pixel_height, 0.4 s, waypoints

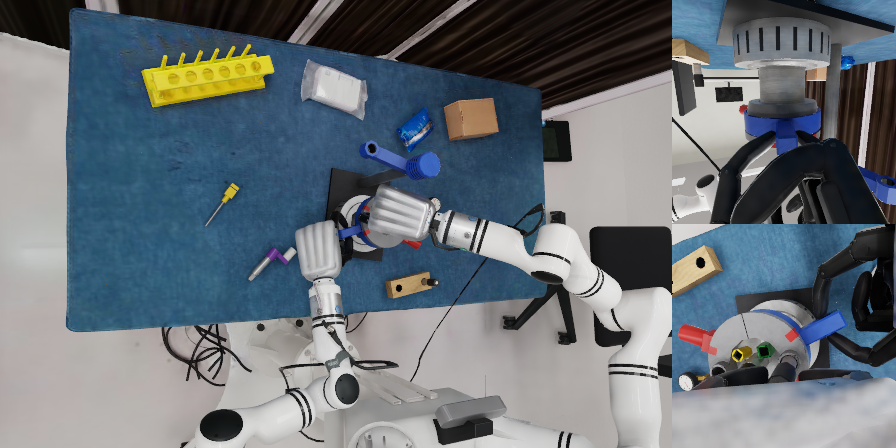R 451 782 68, 18 97 -14, -95 20 22, 24, tips -10 98 117, -28 117 145, -26 72 85, -38 80 64, -56 81 57. L 415 849 43, 92 22 33, -34 -1 94, 17, tips 21 98 106, 47 120 135, 41 79 83, 54 82 67, 68 86 54. Camera 967, 42 91 6, 91 -42 0

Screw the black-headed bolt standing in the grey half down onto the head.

R380219187489472495507t500500500i500500500 L348233117500500500483t500500501i500500500
